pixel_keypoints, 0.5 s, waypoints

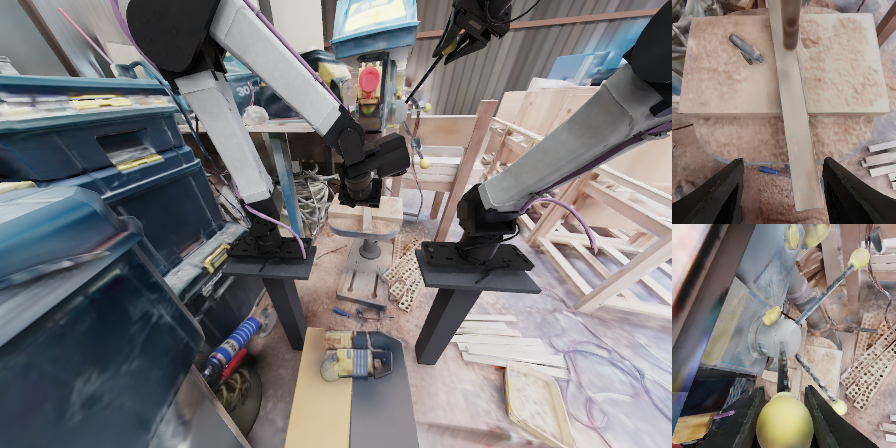R 224 -353 390, -28 11 95, 93 27 24, 24. L 75 -64 543, 20 24 95, 97 12 -23, 50. Camera 376, -6 -81 -58

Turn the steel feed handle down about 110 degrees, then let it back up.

R689114456603204465630224482 L523440500539469498512466502
